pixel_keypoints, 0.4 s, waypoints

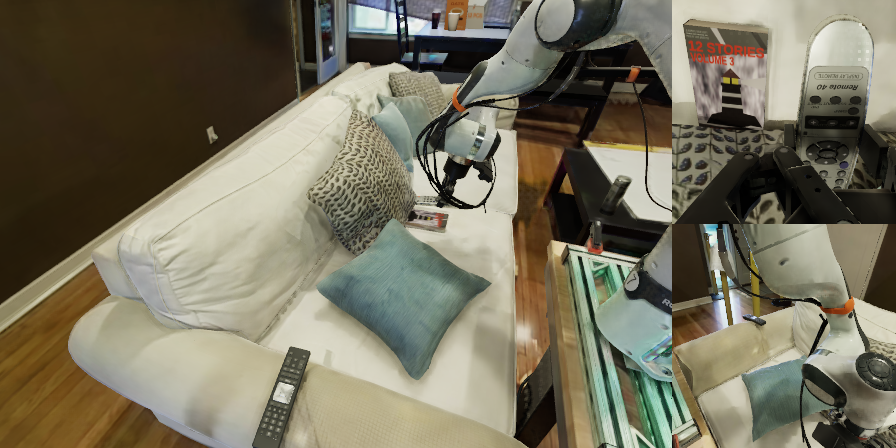R 354 -80 1175, -17 73 67, -29 61 -74, 46. Camera 844, -1 -80 -60

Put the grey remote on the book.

R620421514605461500604467526
